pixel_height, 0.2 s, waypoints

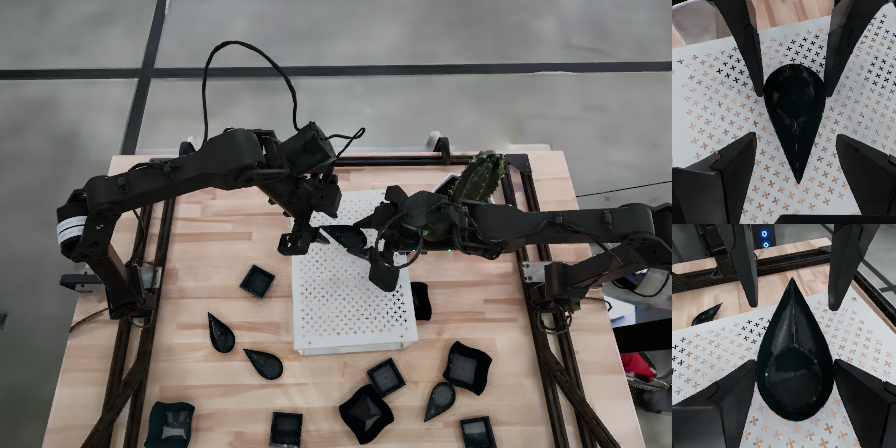R 40 704 268, -82 55 16, 23 5 97, 49. L -13 684 281, 52 84 -18, -23 -7 -97, 50. Camera 914, 0 92 39, 100 0 0

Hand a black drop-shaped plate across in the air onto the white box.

R356239210500500500458 L311220260505505485501
